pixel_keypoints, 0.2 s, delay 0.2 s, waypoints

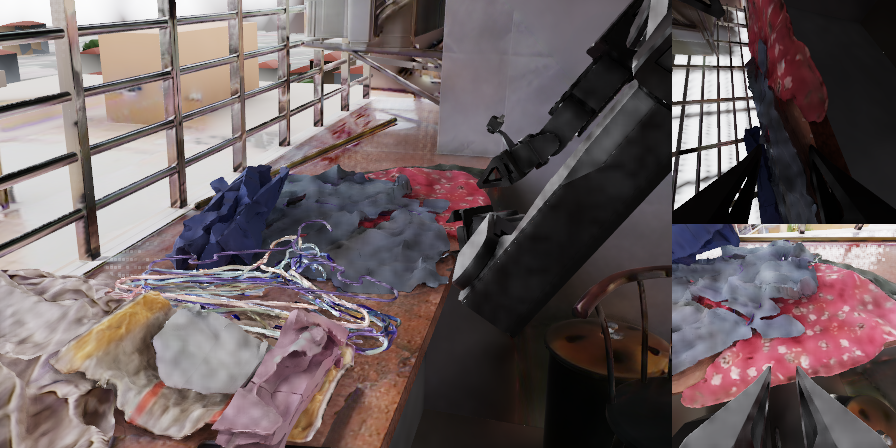R 317 -90 1513, -68 46 57, 49 -29 82, 29. L 226 24 1352, -40 5 91, 16 99 2, 55. Camera 492, 0 -95 -32

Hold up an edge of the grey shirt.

R694394500643442498651433502 L645515503611545502605492502
